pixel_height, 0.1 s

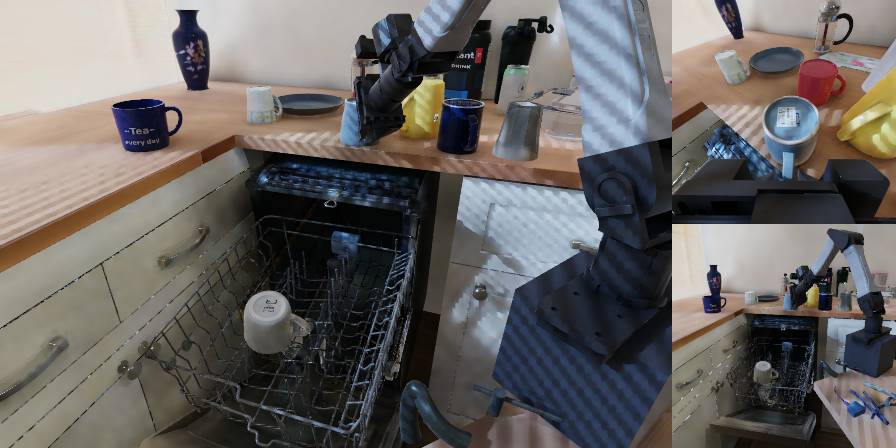R 69 234 812, -27 56 78, 95 5 29, 33. Camera 261, 0 47 88, 100 0 0

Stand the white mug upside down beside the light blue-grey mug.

R371136032499501500502
